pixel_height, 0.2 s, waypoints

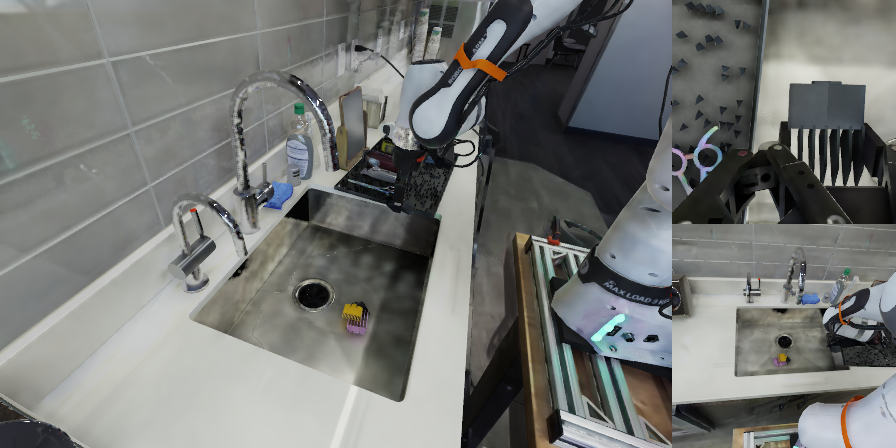R 193 471 725, 0 100 -1, -32 -1 -95, 52. Camera 688, 3 60 80, 100 -5 0

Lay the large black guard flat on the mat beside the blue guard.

R412182240501499499460
